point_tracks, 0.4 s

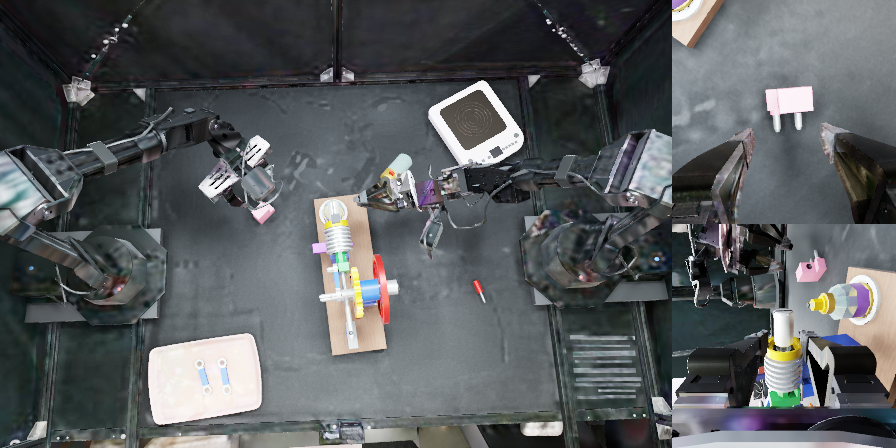R 48 -43 960, -95 20 22, 26 19 95, 27. L -169 -62 1016, 25 52 82, -70 68 -22, 49. Camera 1053, 0 -23 -97
0: (423.3, 187.8, 0.933)
1: (358.5, 198.4, 0.938)
2: (363.8, 204.2, 0.982)
10: (227.6, 156.2, 0.918)
11: (240.1, 204.8, 1.008)
12: (265.0, 182.3, 1.024)

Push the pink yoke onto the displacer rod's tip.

0: (423.2, 187.8, 0.933)
1: (358.4, 198.3, 0.938)
2: (363.7, 204.1, 0.982)
10: (229.4, 159.7, 0.927)
11: (238.1, 203.3, 1.025)
12: (264.1, 181.8, 1.037)
